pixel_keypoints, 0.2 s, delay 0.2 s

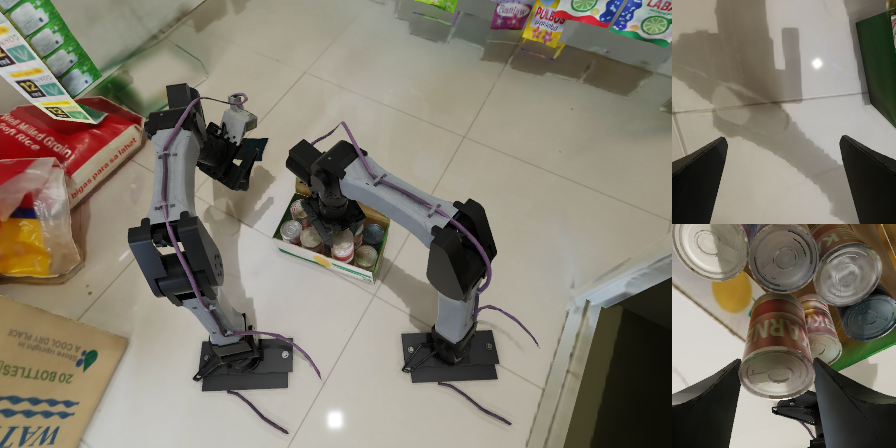R 9 26 845, -3 38 92, 86 -46 22, 53. L -240 -111 878, 30 7 95, 81 51 -30, 83. Camera 900, -2 -48 -88

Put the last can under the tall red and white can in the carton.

R508490522494530521516512517 L364412500413444501383414499
